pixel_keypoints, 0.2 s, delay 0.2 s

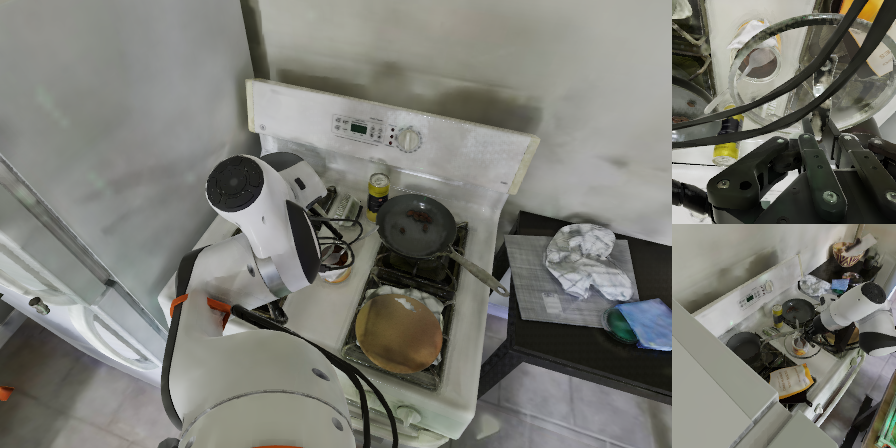R -84 0 746, 9 13 99, -98 -16 11, 16. Camera 816, 0 -62 -79

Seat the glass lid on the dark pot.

R435402634449423618440423613
